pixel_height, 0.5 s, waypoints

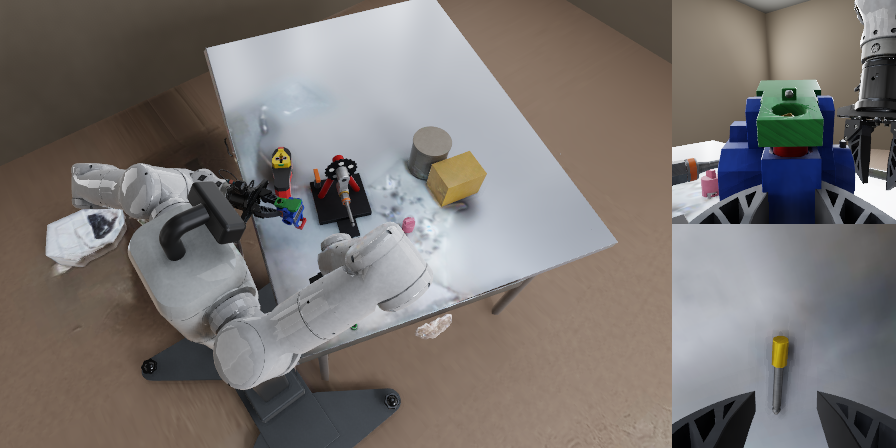R -5 1128 487, -6 97 22, -96 1 -29, 34. L -158 1064 672, 92 -13 -38, -37 4 -93, 25. Camera 1199, 0 86 51, 100 0 0

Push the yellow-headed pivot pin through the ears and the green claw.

R337285054499509501499 L282209136500500500475
